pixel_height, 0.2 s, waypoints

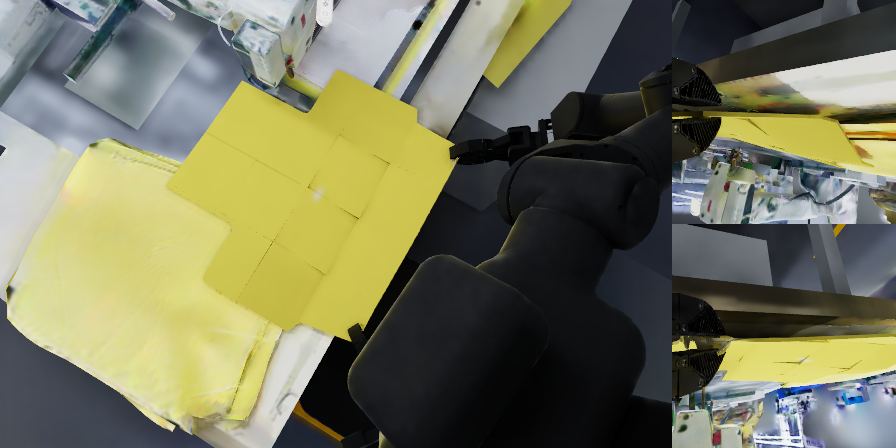R 257 1095 367, -95 30 -2, -30 -94 17, 9. L 42 1095 -8, -46 30 83, -30 -94 17, 10. Camera 1145, 0 98 19, 100 0 0

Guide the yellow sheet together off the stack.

R456154049500500500491 L357332049500500500490
